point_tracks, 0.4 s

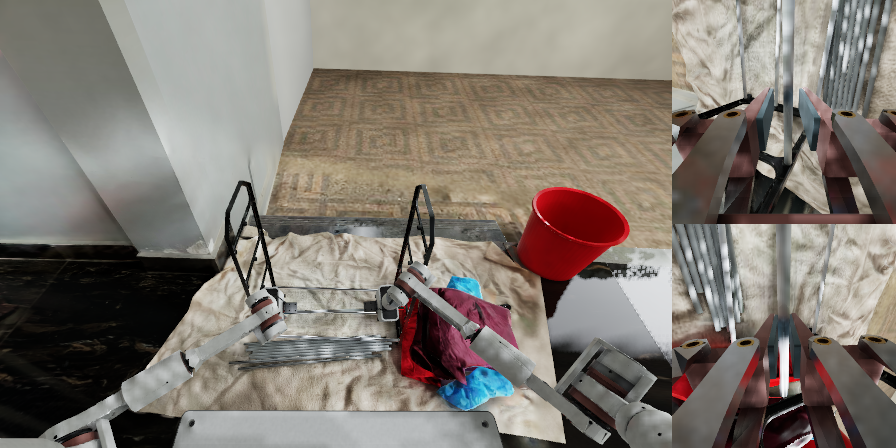R 131 258 968, 0 34 94, -6 -94 34, 9. L -157 259 942, 1 34 94, 4 94 -34, 23. Base. Camera 1029, 0 -71 -71
0: (384.7, 305.3, 0.855)
1: (379.7, 314.2, 0.963)
2: (378.7, 304.4, 0.973)
10: (275.3, 308.1, 0.829)
11: (282.7, 319.5, 0.935)
12: (282.9, 304.5, 0.949)
base: (0.000, 0.000, 0.000)

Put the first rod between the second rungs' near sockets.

0: (384.7, 305.2, 0.855)
1: (379.6, 313.6, 0.964)
2: (378.7, 304.8, 0.972)
10: (273.6, 306.4, 0.814)
11: (281.3, 318.4, 0.919)
12: (281.5, 302.7, 0.934)
